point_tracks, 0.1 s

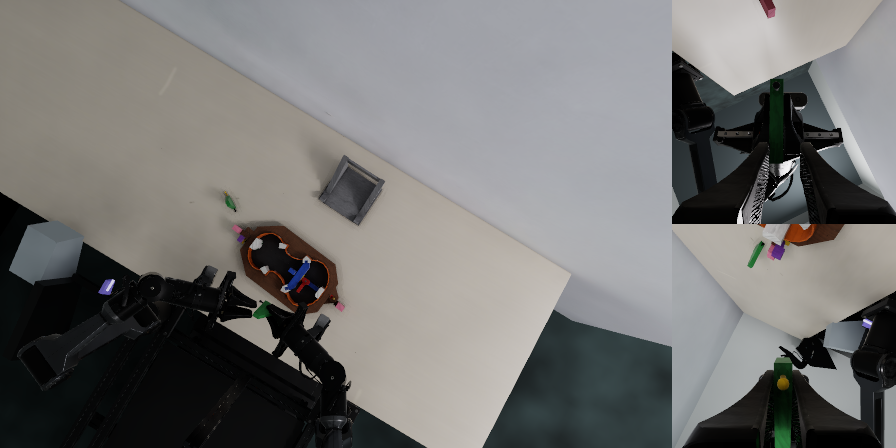R -160 217 1052, -70 -57 42, -44 82 36, 11. L -208 200 1013, 88 29 39, 43 -83 -35, 24. Camera 1314, -1 -8 -100
0: (304.1, 344.9, 1.001)
1: (273.9, 306.9, 1.047)
2: (269.1, 316.1, 1.058)
10: (198.2, 296.6, 0.966)
11: (251.9, 300.9, 1.005)
12: (245.2, 314.9, 1.020)

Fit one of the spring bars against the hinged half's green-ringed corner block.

0: (311.7, 337.5, 1.000)
1: (283.0, 300.9, 1.056)
2: (279.8, 307.0, 1.063)
10: (197.3, 295.5, 0.963)
11: (250.9, 300.4, 1.005)
12: (243.7, 314.4, 1.020)
